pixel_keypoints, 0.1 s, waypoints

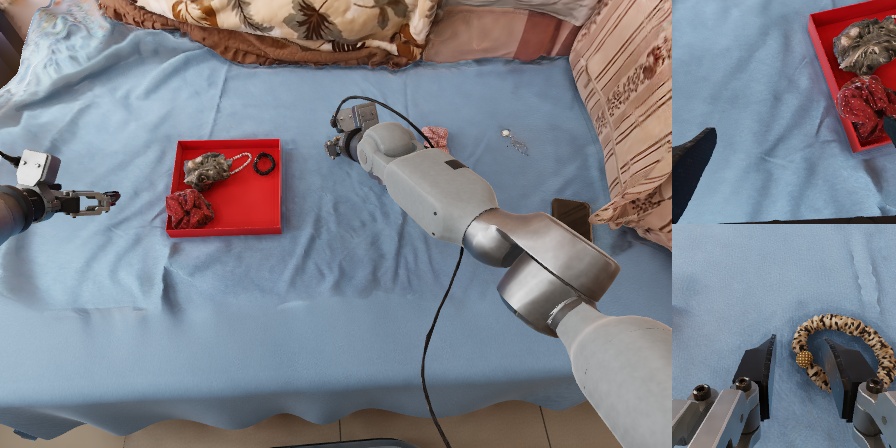R -5 -192 1006, -29 -18 94, 92 -32 23, 32. L -432 -57 732, 5 -21 98, 99 13 -2, 100. Camera 820, 4 -46 -89

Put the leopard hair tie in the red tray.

R514383504491386505506379502 L207468500291459500223445500
